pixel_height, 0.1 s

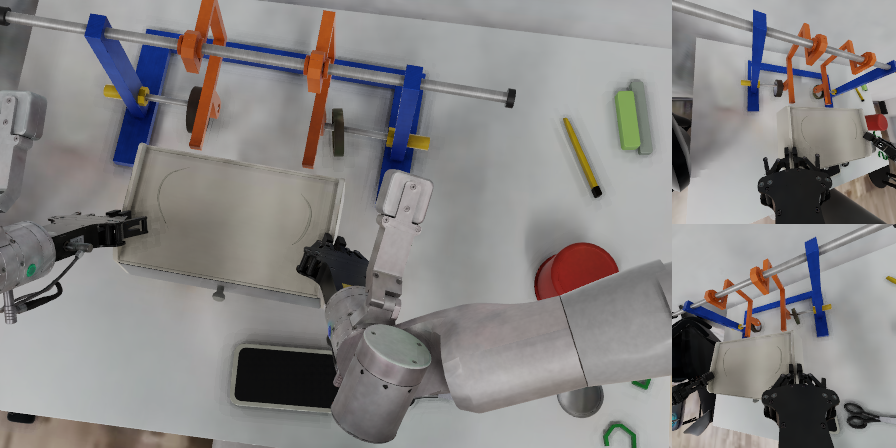R -3 919 219, -15 75 65, 92 34 -18, 7. L -239 916 248, 38 82 44, 93 -34 -15, 7. Camera 1100, 0 97 26, 100 0 0

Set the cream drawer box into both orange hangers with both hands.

R330240196502499501493 L117215197500500499493
